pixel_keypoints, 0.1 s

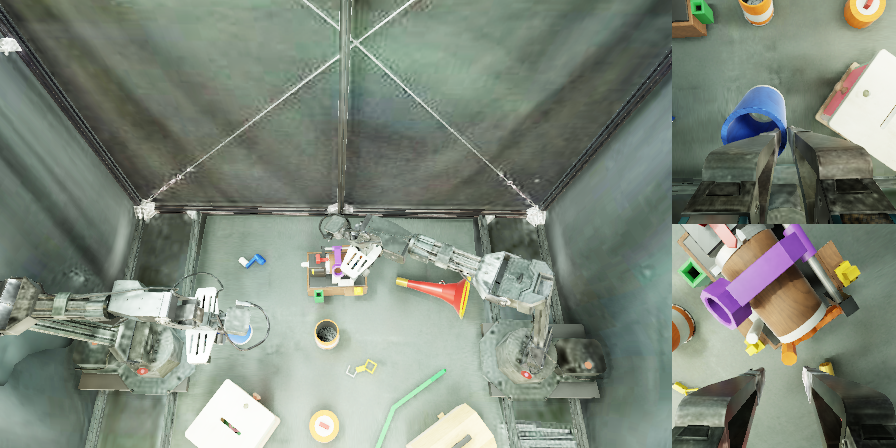R 75 111 1170, 1 46 89, 58 -72 37, 30. L -244 245 1005, 28 44 85, -1 89 -46, 4. Camera 1245, 1 -45 -89

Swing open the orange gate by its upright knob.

R531529495522571495535546498 L360644498389671500390660497
